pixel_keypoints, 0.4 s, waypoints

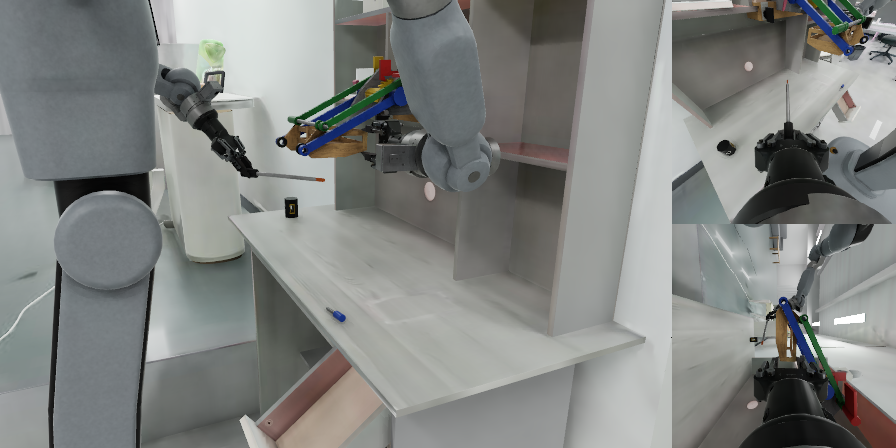R 55 -161 989, -41 -24 88, 2 -97 -26, 41. L -220 -129 1298, 64 77 -7, -39 25 -89, 22. Camera 410, 0 -96 -28

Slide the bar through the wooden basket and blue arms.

R559387500528385495529370505 L396333513412388501418387482
